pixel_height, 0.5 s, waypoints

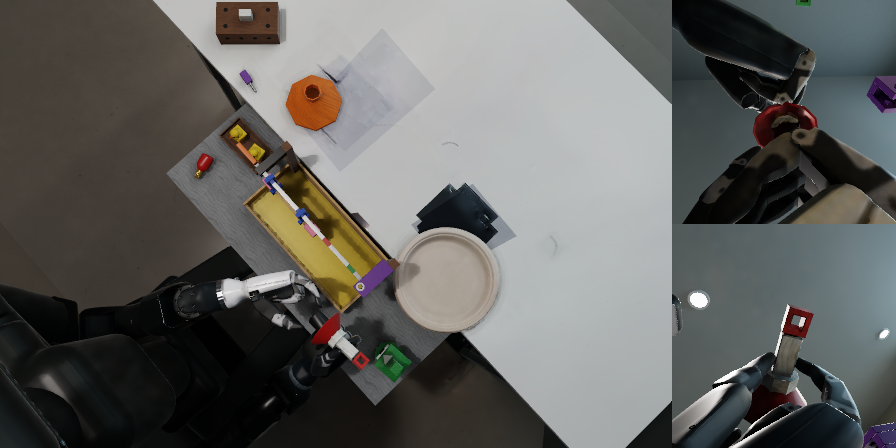R 13 897 -120, 15 -95 26, 85 26 46, 17, tips -10 89 177, -15 128 188, -23 87 125, -40 84 125, -57 84 116. L -46 918 -71, 70 -41 -59, 65 4 76, 42, tips 21 91 170, 22 155 175, 26 104 118, 46 107 114, 62 108 107. Camera 1102, 0 100 10, 100 0 0

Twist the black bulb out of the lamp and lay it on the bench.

R344346205500500500483t500500500i500500500 L319323193504502502505t500500500i500499500
